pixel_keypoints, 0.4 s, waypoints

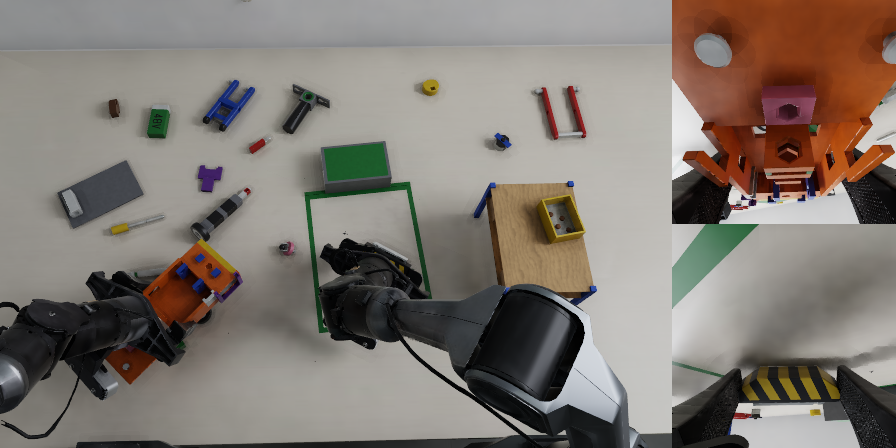R 74 63 884, 28 -17 95, -88 -43 18, 79. L -240 122 801, 32 1 95, -75 -61 26, 80. Camera 850, 0 -41 -91

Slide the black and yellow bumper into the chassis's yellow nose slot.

R531587502565570505532545497 L273649500318609493346648507
